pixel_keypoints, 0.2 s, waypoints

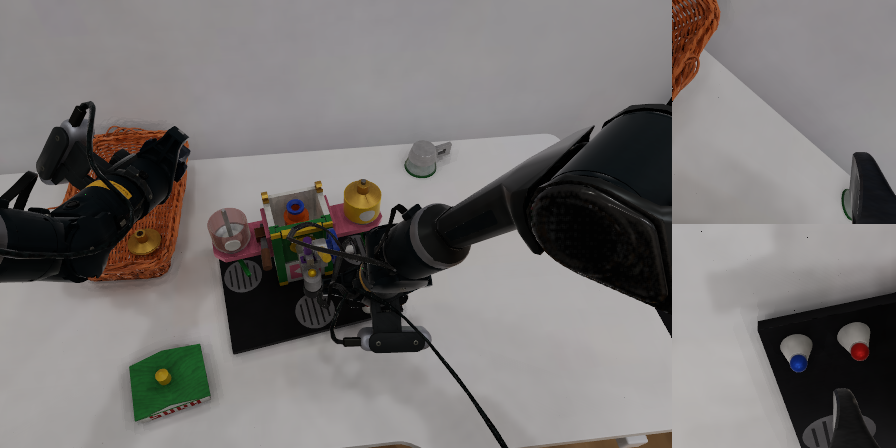R 52 100 706, -4 29 96, -100 7 -6, 28. L -209 -86 618, 14 -46 88, 63 -64 -44, 17. Camera 695, 0 -60 -80

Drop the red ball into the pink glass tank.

R545591515549610512521613512 L291458500347384498331418502
